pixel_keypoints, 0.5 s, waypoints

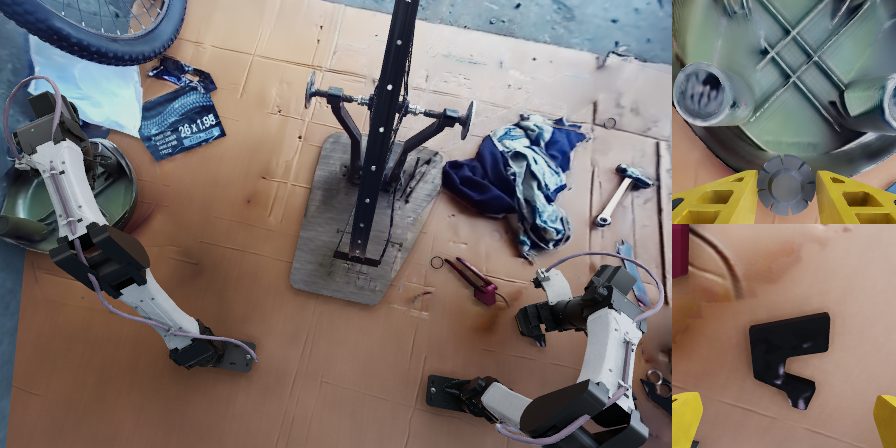R 482 214 915, -1 27 96, 98 -20 7, 86. L -578 -107 902, -44 25 86, -4 -96 26, 28. Camera 1021, 0 -25 -97

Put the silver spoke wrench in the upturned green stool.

R726634540677645535720631536 L256409576263426565260437574
